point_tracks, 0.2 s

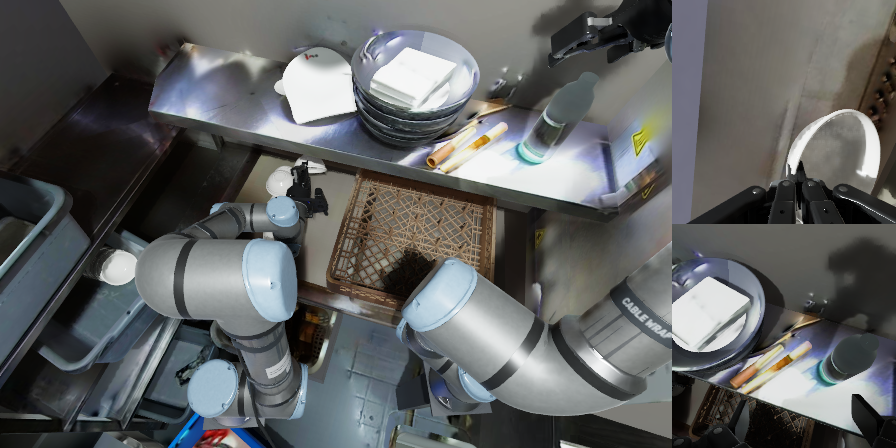R 369 -250 517, -2 -1 100, 100 -7 2, 87. L -99 -193 1101, 13 -85 51, 23 52 82, 4. Camera 1063, 0 -51 -86
0: (654.5, 10.2, 0.397)
1: (544.2, 61.5, 0.516)
2: (614.1, 57.0, 0.518)
10: (298.7, 194.2, 1.040)
11: (306.6, 166.6, 1.110)
12: (304.4, 161.8, 1.091)

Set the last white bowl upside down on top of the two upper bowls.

10: (272.4, 198.5, 1.040)
11: (276.6, 168.1, 1.102)
12: (275.5, 164.4, 1.084)
